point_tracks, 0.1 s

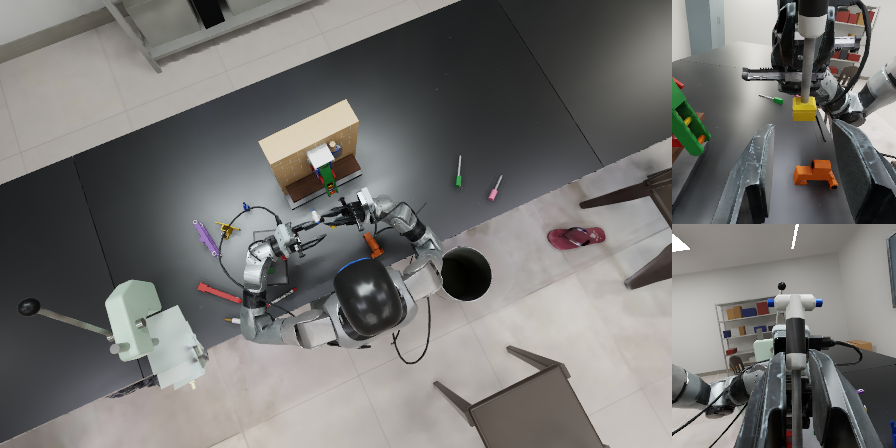R -23 -13 965, -87 18 -46, -36 -86 35, 13. L -41 14 1022, 92 -40 -1, 37 87 -33, 34. Camera 1189, -1 -22 -98
0: (366.9, 210.9, 1.021)
1: (328.9, 224.6, 0.960)
2: (324.2, 213.3, 0.971)
10: (278.4, 247.6, 1.023)
11: (324.0, 238.4, 1.013)
12: (316.7, 220.6, 1.031)

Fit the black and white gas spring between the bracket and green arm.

0: (366.9, 211.0, 1.021)
1: (328.0, 222.4, 0.962)
2: (325.2, 215.5, 0.969)
10: (281.5, 246.4, 1.023)
11: (327.2, 237.5, 1.012)
12: (320.1, 219.9, 1.030)
